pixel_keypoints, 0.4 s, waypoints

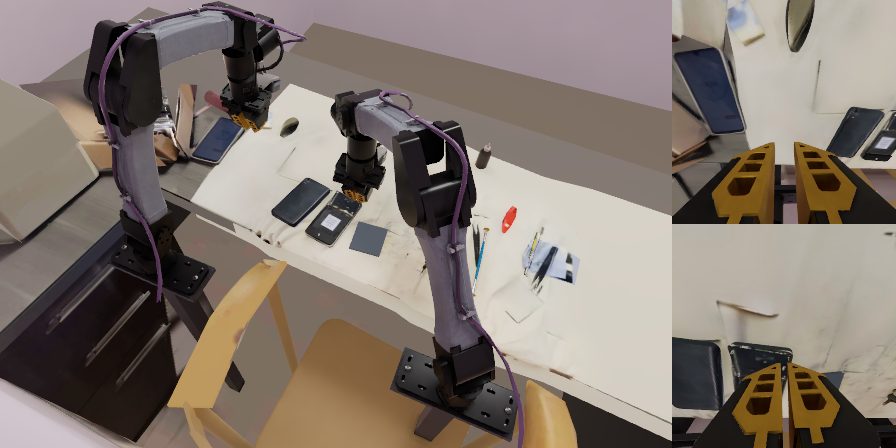R 49 -61 978, 0 59 81, 92 32 -23, 2. L -188 -220 989, -1 58 82, 91 34 -23, 14. Camera 798, 0 -58 -82

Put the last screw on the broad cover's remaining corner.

R525400500518455499525459501 L408285500422355501411351499
